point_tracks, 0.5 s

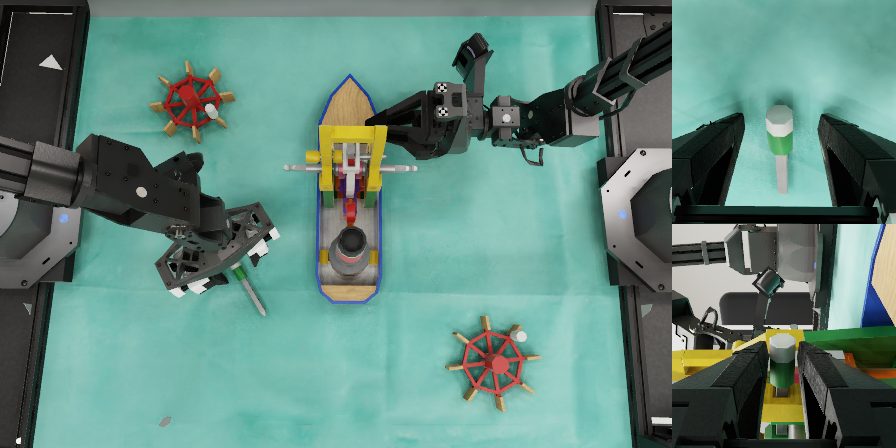R 56 -129 621, -100 0 0, 0 19 98, 13. L -143 61 674, 8 36 93, 85 -52 13, 42. Camera 687, -1 -19 -98
0: (469.4, 126.5, 0.621)
1: (379.5, 121.0, 0.605)
2: (377.4, 131.0, 0.638)
10: (208.4, 238.8, 0.563)
11: (255.0, 255.4, 0.678)
12: (217.2, 278.3, 0.670)

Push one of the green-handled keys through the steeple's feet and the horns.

0: (470.1, 131.6, 0.618)
1: (379.2, 129.2, 0.609)
2: (378.0, 135.0, 0.628)
10: (208.4, 238.8, 0.563)
11: (254.9, 255.4, 0.678)
12: (217.3, 278.1, 0.670)
